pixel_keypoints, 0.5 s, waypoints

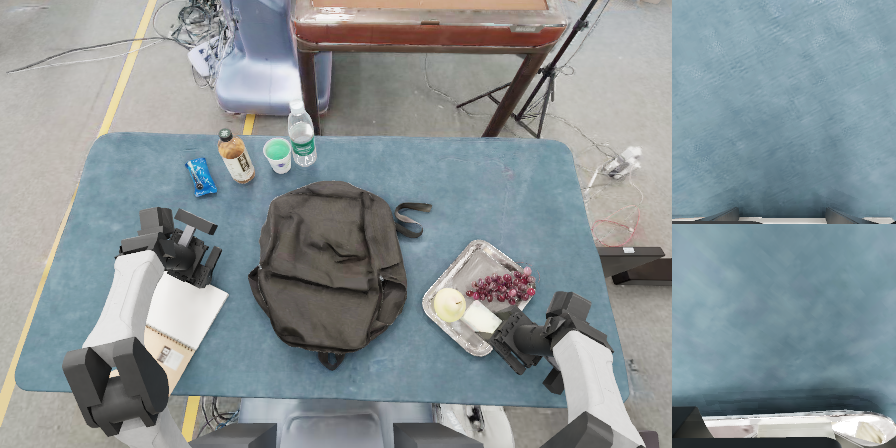R 353 234 839, -15 27 95, -71 64 -29, 55. L -352 129 897, 12 15 98, 91 39 -17, 74. Camera 885, -1 -39 -92

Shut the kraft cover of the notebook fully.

R682649501657635498642663503 L322585468368599471334573473
